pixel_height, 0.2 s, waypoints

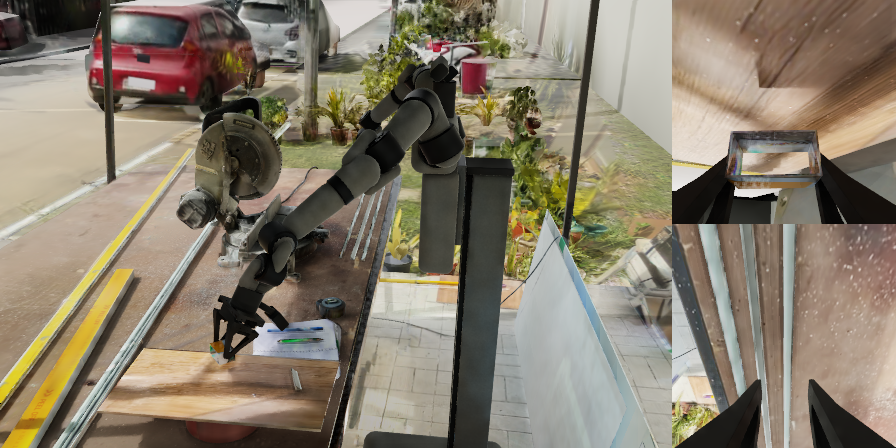R 75 724 2387, 1 99 14, -99 -1 14, 29. L -227 711 1221, -43 86 -26, 52 0 -85, 48. Camera 853, 0 34 94, 100 0 0

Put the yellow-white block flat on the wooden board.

R357186129499501500501 L223355128500501500458
